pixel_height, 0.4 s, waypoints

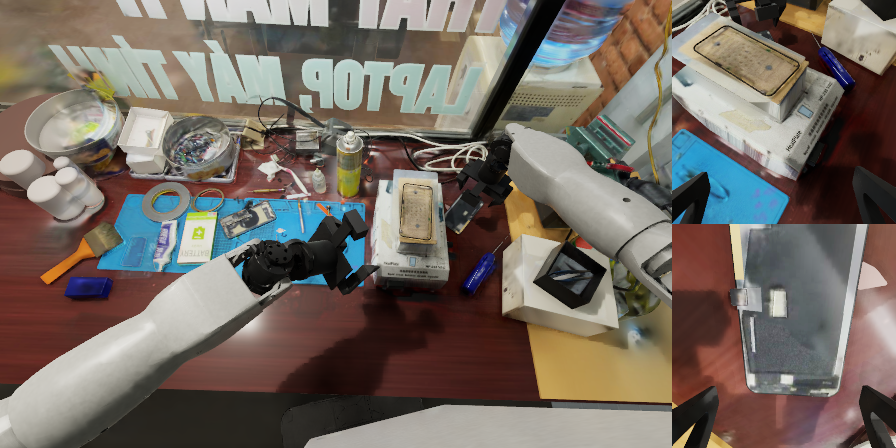R 394 784 511, 0 100 -1, -75 1 66, 86. L 48 594 259, 73 57 38, 47 -1 -88, 89. Base. Head -12 62. Camera 818, 0 88 47, 100 0 0

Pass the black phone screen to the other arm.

R472199010500500500501 L361250224500500500501 B500500500
